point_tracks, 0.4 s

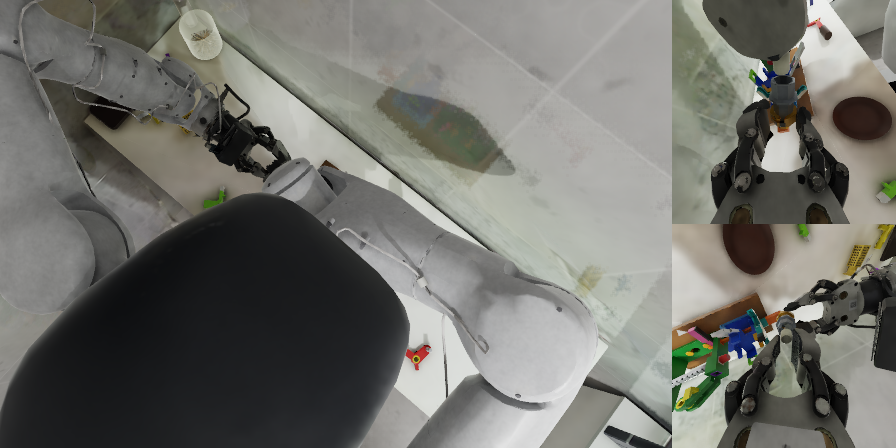R -93 -74 857, -22 -18 96, -59 -76 -28, 15. L -107 -105 925, 80 57 18, -60 75 27, 34. Camera 994, 0 -18 -98
0: (293.3, 189.8, 0.742)
1: (290.0, 190.1, 0.862)
2: (277.8, 174.8, 0.853)
10: (227.9, 131.7, 0.903)
11: (272.4, 180.5, 0.932)
12: (288.3, 158.7, 0.918)

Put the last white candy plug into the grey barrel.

0: (293.6, 189.5, 0.749)
1: (289.6, 188.9, 0.868)
2: (278.3, 174.6, 0.859)
10: (228.0, 131.7, 0.903)
11: (277.3, 173.8, 0.928)
12: (283.4, 165.5, 0.923)
